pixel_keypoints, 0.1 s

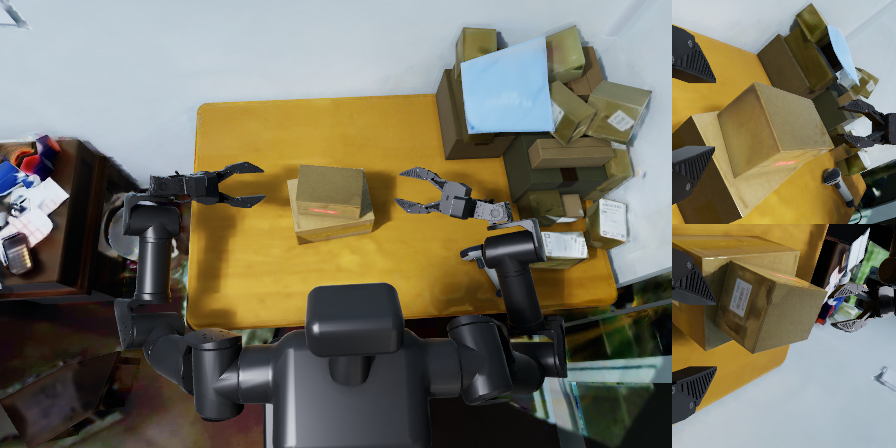R 170 -95 1124, -82 -23 52, 18 -97 -16, 60. L -200 -106 1143, 86 -12 49, 2 98 19, 60. Camera 1258, 1 -34 -94

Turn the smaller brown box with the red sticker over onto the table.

R603457501558472503562422501 L383432498429452497429412496
